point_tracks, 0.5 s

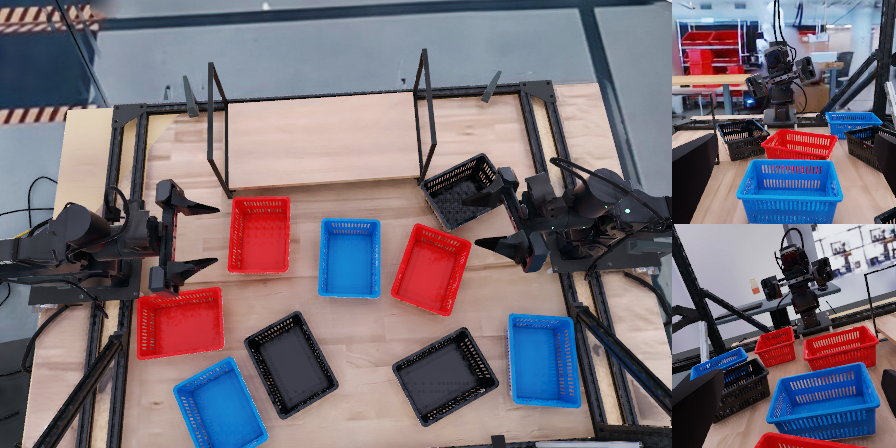R 231 -3 823, -99 9 -4, -10 -78 62, 80. L -201 18 801, 99 -8 -8, 5 94 -32, 80. Camera 966, -1 -35 -94
0: (544.9, 215.2, 0.828)
1: (483.1, 246.2, 0.792)
2: (466.6, 199.5, 0.853)
10: (140.6, 240.6, 0.810)
11: (210.8, 265.1, 0.785)
12: (212.9, 206.4, 0.817)

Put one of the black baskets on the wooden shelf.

0: (545.7, 194.5, 0.830)
1: (483.4, 238.3, 0.836)
2: (468.0, 197.7, 0.875)
